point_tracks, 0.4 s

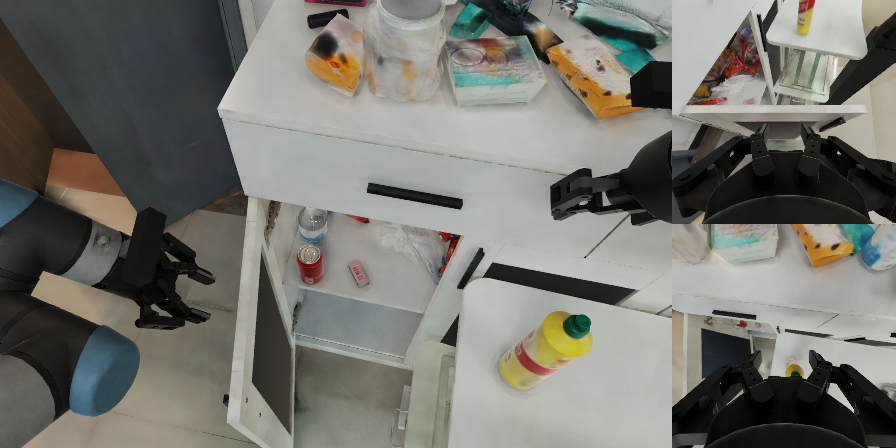R 282 -13 459, 3 20 98, 100 7 -5, 74. L -202 109 646, 56 43 71, 3 84 -54, 51. Camera 1044, 0 -55 -84
0: (685.5, 177.2, 0.342)
1: (554.8, 209.0, 0.461)
2: (645.4, 215.0, 0.457)
10: (129.2, 267.7, 0.561)
11: (198.0, 319.1, 0.627)
12: (204.5, 275.0, 0.665)

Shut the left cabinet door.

0: (685.4, 177.1, 0.342)
1: (554.7, 209.0, 0.461)
2: (645.6, 215.0, 0.457)
10: (140.3, 277.8, 0.585)
11: (207.4, 310.6, 0.664)
12: (209.1, 298.5, 0.675)
